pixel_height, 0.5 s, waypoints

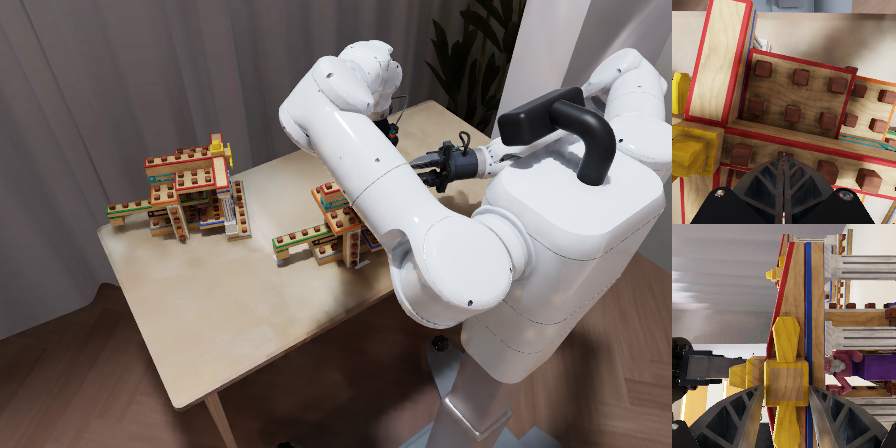R 168 765 926, -99 -1 -16, -1 100 -1, 30. L 74 726 892, 0 100 -1, -82 0 -57, 0. Camera 957, 0 71 70, 100 0 0

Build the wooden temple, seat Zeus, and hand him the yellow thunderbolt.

R405174192500500500513 L368164249
